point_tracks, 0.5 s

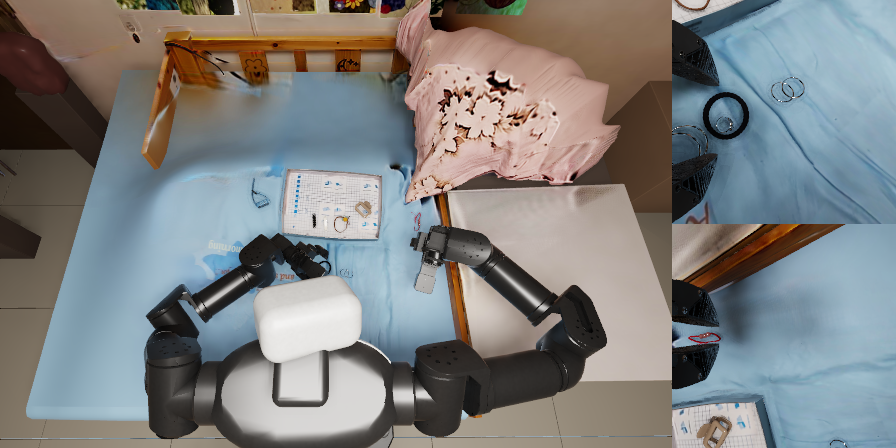R 264 67 1197, 3 7 100, -96 -27 5, 16. L -57 149 1320, 38 33 87, -60 80 -5, 68. Camera 1320, 1 -40 -91
0: (428.7, 245.1, 1.077)
1: (426.3, 247.1, 1.196)
2: (414.9, 244.0, 1.198)
10: (303.8, 258.6, 1.216)
11: (311.8, 277.6, 1.318)
12: (327.0, 257.0, 1.322)

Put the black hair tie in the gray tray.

0: (428.7, 245.1, 1.077)
1: (426.4, 247.2, 1.196)
2: (414.8, 244.0, 1.198)
10: (305.6, 258.8, 1.222)
11: (313.1, 277.8, 1.324)
12: (328.4, 257.2, 1.329)
